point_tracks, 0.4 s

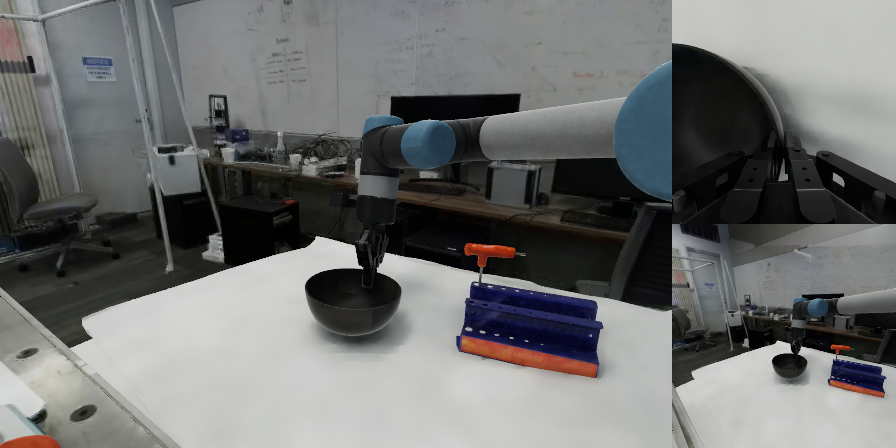R 65 103 797, -9 99 8, 42 -3 91, 6. Camera 405, -2 -95 -31
0: (375.3, 215.5, 0.788)
1: (367.0, 278.4, 0.786)
2: (371.7, 276.3, 0.809)

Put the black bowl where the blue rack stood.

0: (388.0, 214.1, 0.716)
1: (379.2, 282.9, 0.716)
2: (382.8, 281.1, 0.734)
